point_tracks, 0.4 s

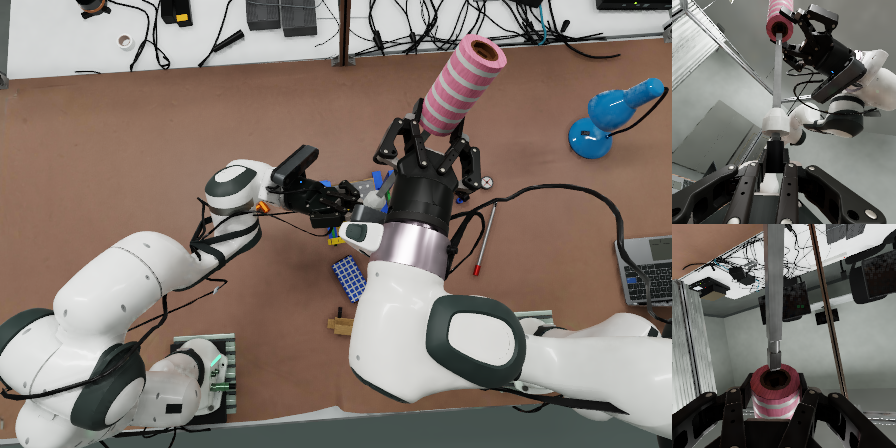R 138 -148 490, 25 -92 31, -94 -31 -15, 57. L 55 -21 704, 84 27 -48, -53 64 -56, 23. Camera 1203, 0 -14 -99
0: (422.6, 193.8, 0.454)
1: (464.0, 124.4, 0.496)
2: (412.6, 104.2, 0.485)
10: (314.2, 198.7, 0.762)
11: (358.8, 220.1, 0.692)
12: (369.5, 206.4, 0.716)

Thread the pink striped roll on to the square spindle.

0: (425.3, 195.1, 0.453)
1: (451.9, 120.0, 0.493)
2: (427.9, 110.4, 0.487)
10: (314.3, 198.7, 0.762)
11: (361.8, 216.3, 0.699)
12: (366.7, 209.9, 0.710)
